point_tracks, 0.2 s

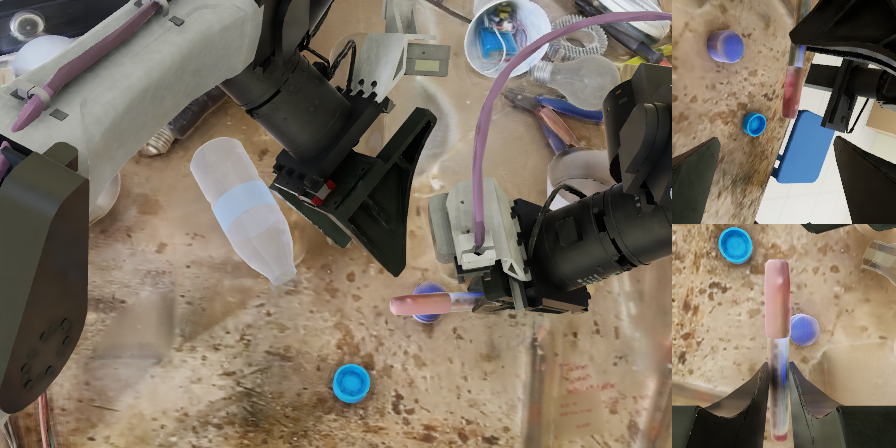R 116 59 690, -71 35 61, -14 -92 36, 14. L 26 12 669, 65 60 46, 43 21 -88, 86. Camera 703, 10 -50 -86
0: (615.6, 247.2, 0.617)
1: (484.3, 316.8, 0.684)
2: (475.9, 276.5, 0.697)
10: (262.9, 140.6, 0.613)
11: (402.2, 256.4, 0.623)
12: (339.5, 225.3, 0.715)

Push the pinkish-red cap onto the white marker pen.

0: (637.1, 268.1, 0.628)
1: (511.8, 332.4, 0.701)
2: (506.8, 309.5, 0.710)
10: (257.5, 137.2, 0.613)
11: (400.5, 241.3, 0.639)
12: (319.3, 217.2, 0.724)
